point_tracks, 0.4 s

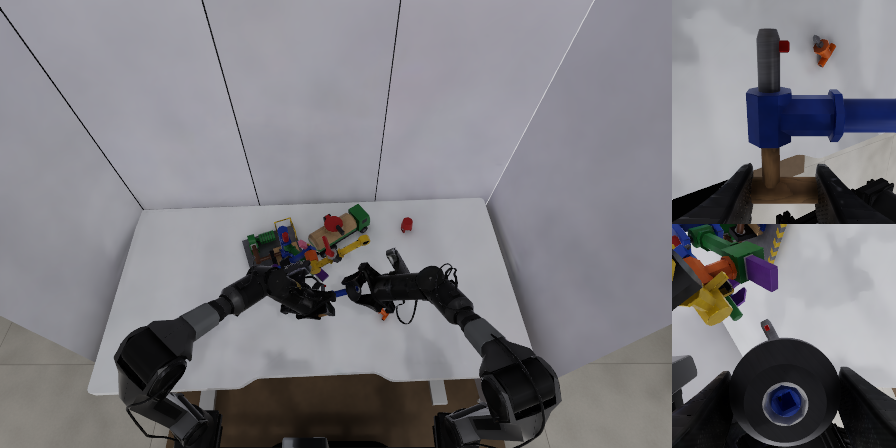R 44 159 928, -75 16 65, 50 78 38, 56. L -29 216 941, 53 47 70, 85 -31 -44, 34. Camera 1071, -1 -56 -83
0: (396.0, 287.2, 0.851)
1: (346.4, 278.4, 0.914)
2: (361.5, 300.9, 0.943)
10: (294.3, 295.2, 0.857)
11: (333.3, 309.8, 0.929)
12: (315.1, 314.3, 0.952)

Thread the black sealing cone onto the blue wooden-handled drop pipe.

0: (389.8, 290.0, 0.859)
1: (344.9, 287.6, 0.929)
2: (351.8, 298.1, 0.942)
10: (294.5, 295.4, 0.856)
11: (327.7, 311.4, 0.936)
12: (320.9, 313.1, 0.945)
